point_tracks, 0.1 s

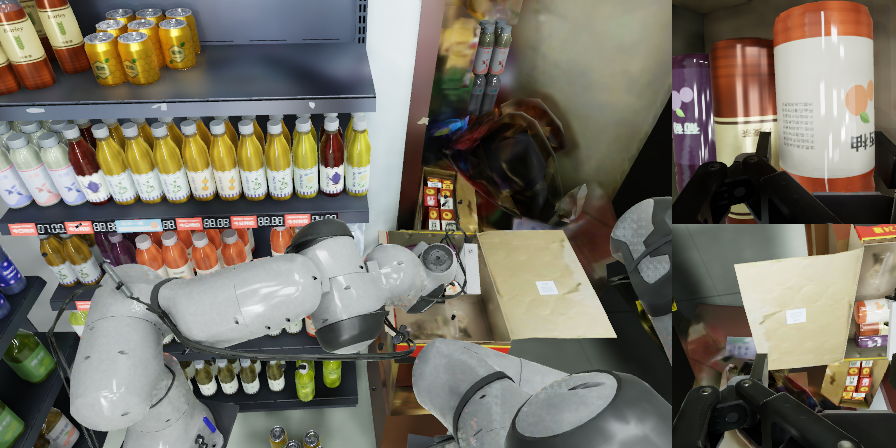R 538 104 803, 6 33 94, -99 -9 9, 89. L 305 173 1322, 23 29 93, -3 96 -29, 74. Camera 1022, 0 -74 -68
0: (681.0, 266.0, 0.690)
1: (668.4, 285.1, 0.798)
2: (604.5, 279.2, 0.808)
10: (439.0, 275.5, 1.210)
11: (440.0, 298.7, 1.308)
12: (438.9, 267.1, 1.335)

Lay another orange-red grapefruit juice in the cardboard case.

0: (681.0, 265.9, 0.690)
1: (668.3, 285.0, 0.798)
2: (604.5, 279.2, 0.808)
10: (438.4, 275.4, 1.210)
11: (438.8, 298.8, 1.309)
12: (438.1, 267.2, 1.336)
